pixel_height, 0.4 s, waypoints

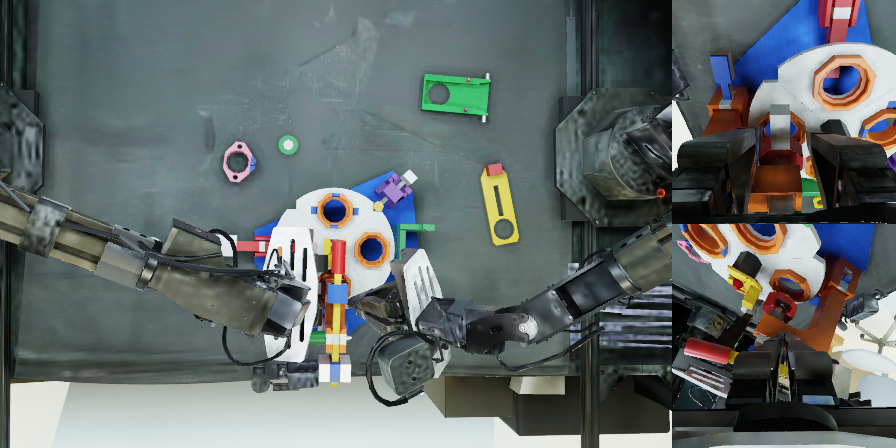R 64 710 -77, -77 64 1, 29 38 -88, 0. L 14 739 -59, 26 96 1, 3 -2 100, 32. Camera 852, 6 100 3, 100 -6 0

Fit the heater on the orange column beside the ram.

R393302178498502501500 L299295170500501497501
